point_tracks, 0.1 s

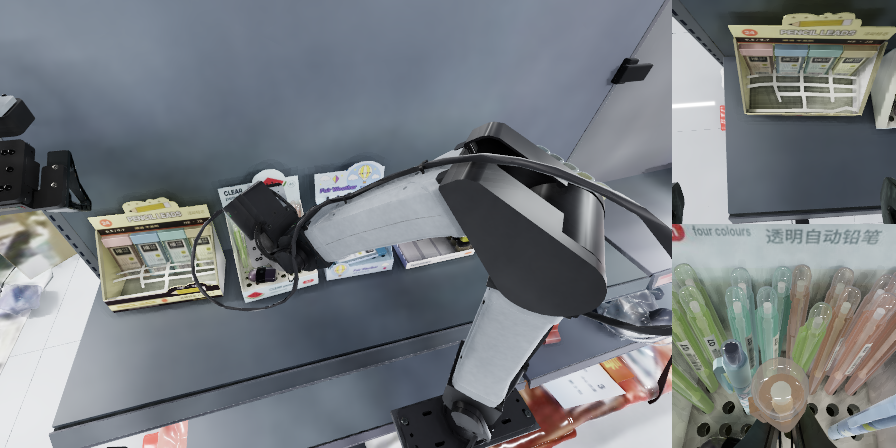R -123 26 615, -28 -6 96, 94 -24 26, 9. L -359 -19 373, -12 30 95, 97 -16 17, 98. Camera 562, 0 -72 -69
0: (280.5, 244.8, 0.501)
1: (266.3, 238.9, 0.612)
2: (280.7, 235.2, 0.619)
10: (-80.0, 157.5, 0.259)
11: (89.6, 201.0, 0.383)
12: (-23.3, 215.6, 0.363)

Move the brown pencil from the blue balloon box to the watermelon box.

0: (282.2, 246.9, 0.503)
1: (270.3, 240.3, 0.615)
2: (282.0, 237.5, 0.621)
10: (-80.0, 157.4, 0.259)
11: (89.6, 200.9, 0.383)
12: (-23.3, 215.5, 0.363)
